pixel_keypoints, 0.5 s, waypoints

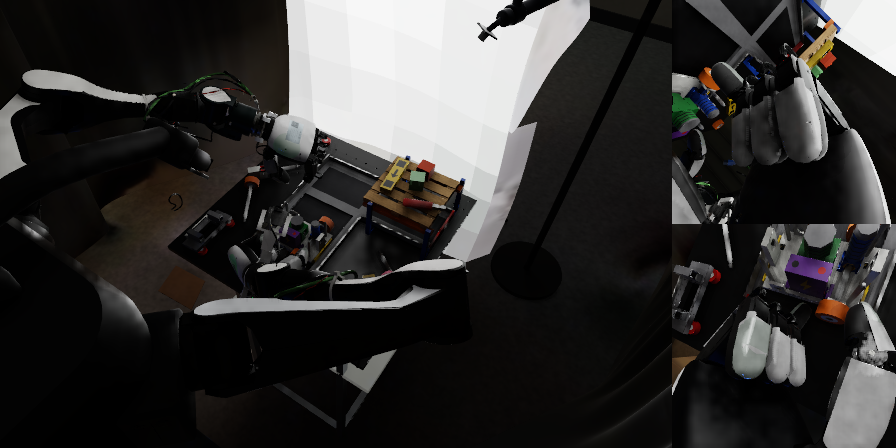R -90 59 1062, 59 10 80, 80 5 -60, 37, tips 36 102 71, 37 40 76, 23 74 6, 39 72 -7, 54 70 -19. L -85 -99 1148, 5 91 40, 99 0 -14, 30, tips 36 -102 74, 36 -46 77, 19 -74 13, 34 -73 -1, 49 -73 -14. Camera 899, 0 -64 -77

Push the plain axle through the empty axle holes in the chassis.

R406536488439542491462545488t500500500i500501500 L423350505445423527414421526t499494501i500506502l500500500
